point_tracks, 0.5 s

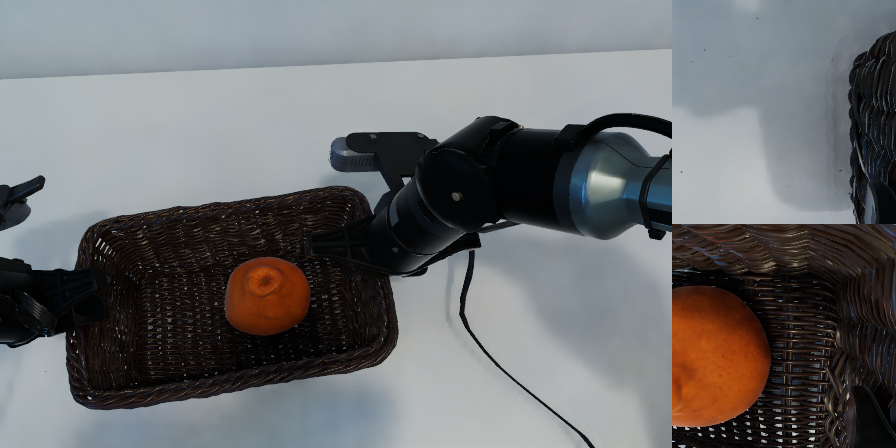R 33 42 567, -27 36 89, 95 -3 30, 13. L -241 83 536, 29 20 93, 92 -32 -22, 17. Camera 611, -4 -51 -86
0: (417.0, 223.0, 0.460)
1: (353.6, 266.5, 0.562)
2: (384.1, 264.7, 0.572)
10: (-32.0, 301.4, 0.424)
11: (98.1, 305.4, 0.532)
12: (66.0, 316.4, 0.540)

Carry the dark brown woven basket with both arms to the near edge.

0: (508.1, 261.3, 0.426)
1: (428.1, 294.2, 0.532)
2: (447.3, 294.8, 0.537)
10: (41.0, 315.2, 0.414)
11: (152.9, 322.3, 0.522)
12: (134.8, 327.0, 0.527)
